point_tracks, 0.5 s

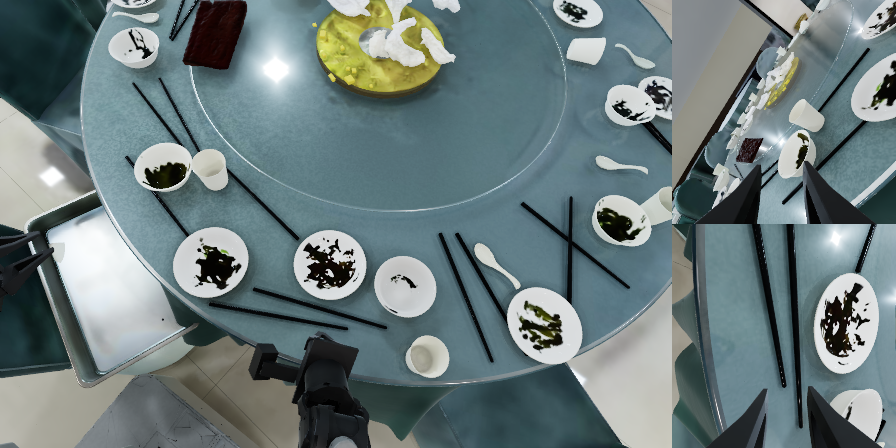R -26 196 618, -12 -20 97, 33 -93 -15, 27. L -450 32 574, 78 -51 37, 26 79 55, 28. Camera 737, 5 -40 -91
0: (327.3, 390.8, 0.502)
1: (315.6, 357.0, 0.622)
2: (324.8, 331.7, 0.615)
10: (-52.6, 291.3, 0.530)
11: (49.5, 257.2, 0.588)
12: (27.2, 232.9, 0.561)

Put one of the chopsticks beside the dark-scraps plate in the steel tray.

0: (351.2, 342.7, 0.514)
1: (312.7, 338.0, 0.618)
2: (320.3, 310.8, 0.626)
10: (-40.0, 282.4, 0.517)
11: (56.9, 243.5, 0.610)
12: (45.3, 223.6, 0.576)
